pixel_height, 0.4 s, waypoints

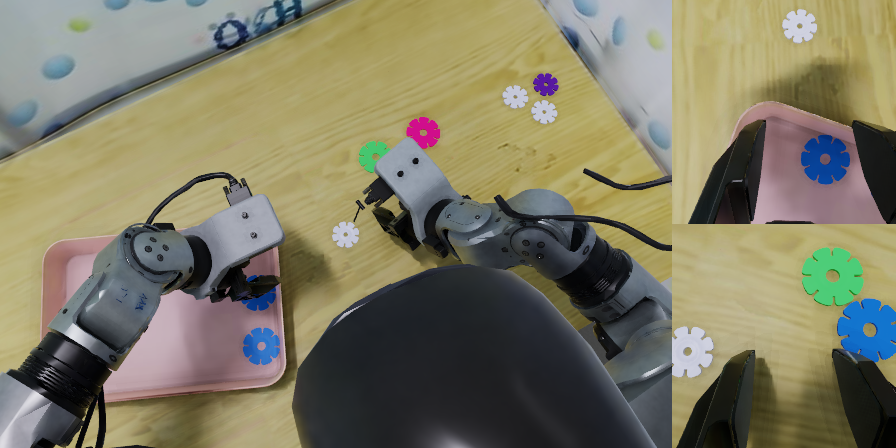R 68 689 226, -41 78 47, 76 1 65, 41. L -76 650 149, 54 81 22, 40 -2 -92, 51. Camera 713, 0 96 28, 100 0 0

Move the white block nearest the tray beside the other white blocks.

R378212026500492501501 L254269058500503501501
